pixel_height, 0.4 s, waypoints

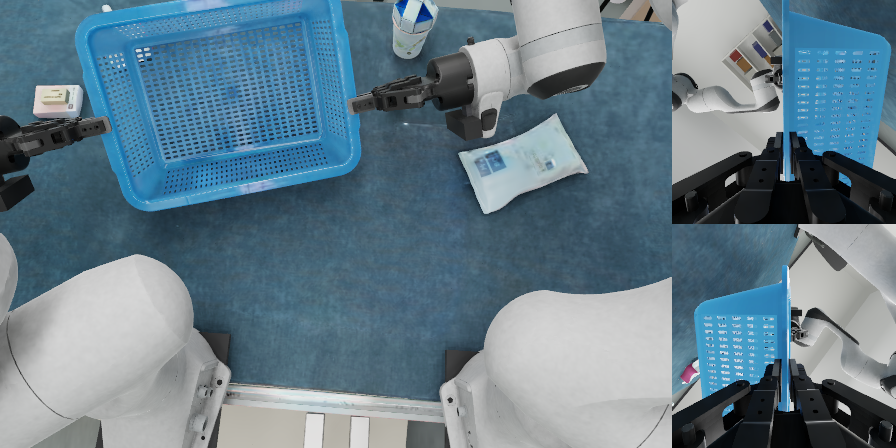R 39 646 382, -97 7 -23, 9 -77 -63, 7. L -321 619 331, 97 0 23, -14 77 62, 6. Camera 804, 0 95 30, 100 0 0

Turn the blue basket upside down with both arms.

R382134153558512517494 L115135186559515511494
